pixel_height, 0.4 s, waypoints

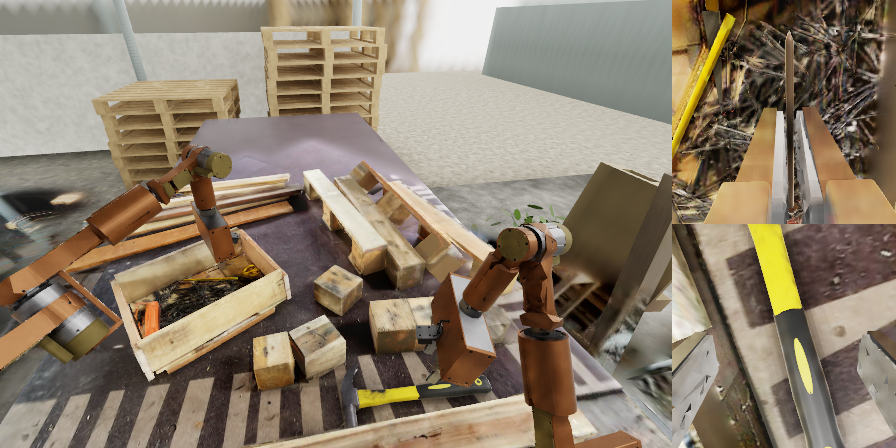R 171 526 352, -24 97 4, 14 -1 99, 49. L -288 515 616, -1 100 0, 56 1 -83, 3. Base. Camera 645, 0 54 84, 100 0 0

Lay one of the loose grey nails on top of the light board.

R431362119500500500501 L222268164500507500497 B500500500
